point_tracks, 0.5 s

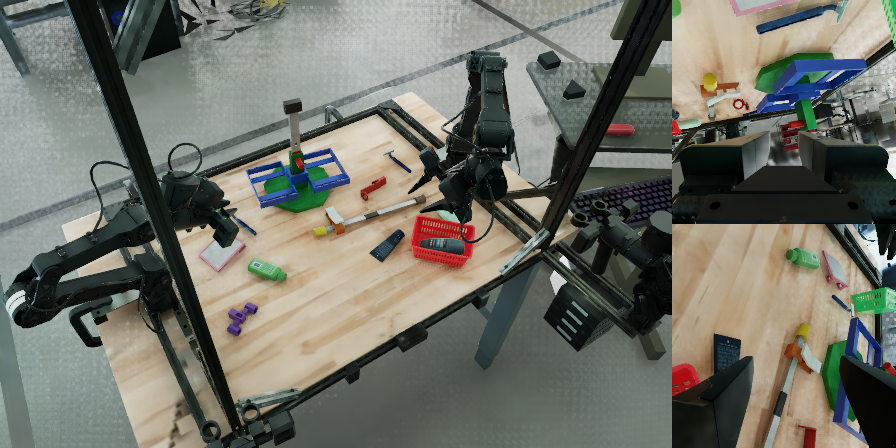R 191 -55 1182, -79 46 41, -56 -82 -16, 49. L -257 -39 1224, 55 -18 82, -68 -67 31, 23. Camera 1036, 0 -67 -74
0: (464.5, 174.9, 1.134)
1: (426.1, 212.6, 1.188)
2: (410.5, 188.3, 1.177)
10: (190.3, 215.9, 1.126)
11: (223.9, 201.7, 1.231)
12: (234.9, 213.5, 1.217)

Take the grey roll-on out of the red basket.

0: (471.8, 172.8, 1.136)
1: (438.4, 211.6, 1.204)
2: (419.9, 194.4, 1.174)
10: (190.8, 215.4, 1.127)
11: (224.0, 202.5, 1.233)
12: (234.8, 214.2, 1.219)
